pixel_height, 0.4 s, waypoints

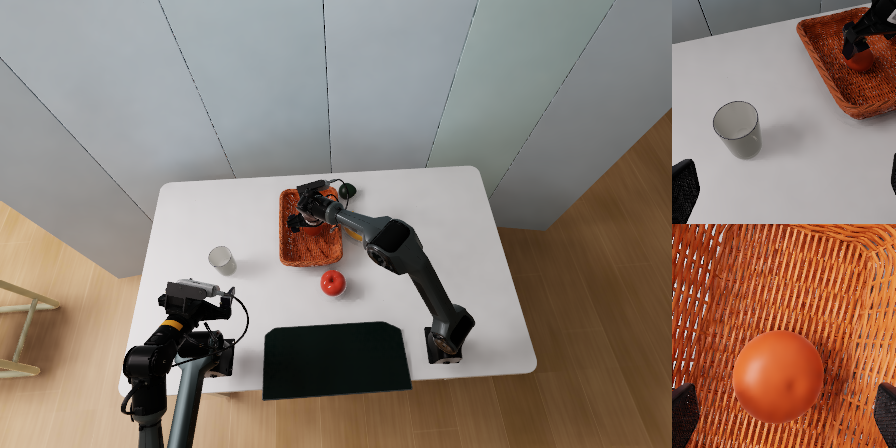R -91 1015 574, -8 95 31, 95 -2 31, 99. L -314 832 290, 17 59 79, 98 -1 -21, 100. Camera 1098, -2 87 48, 100 2 0

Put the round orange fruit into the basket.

R312214150499499499501 L210288265
